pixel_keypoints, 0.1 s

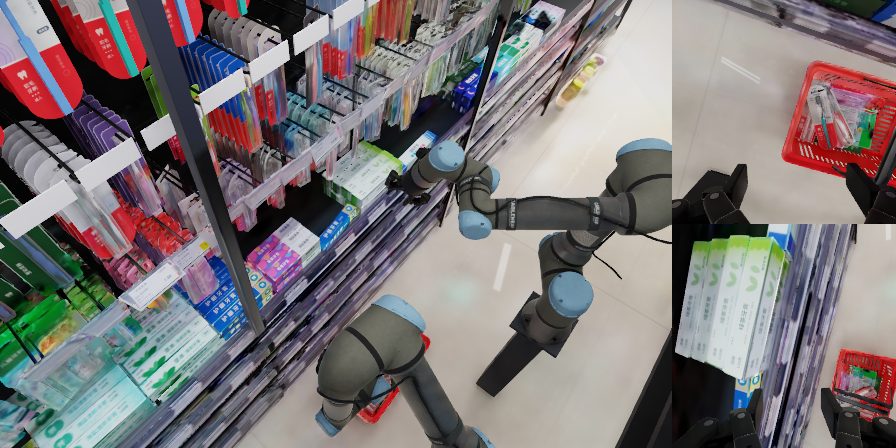R 189 -84 1411, -27 27 92, 82 56 8, 57. L 34 549 1568, 1 58 82, 38 -76 54, 88. Camera 2054, 0 -58 -82

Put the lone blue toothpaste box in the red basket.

R555446522534456523548479517 L498742455503737457493780458
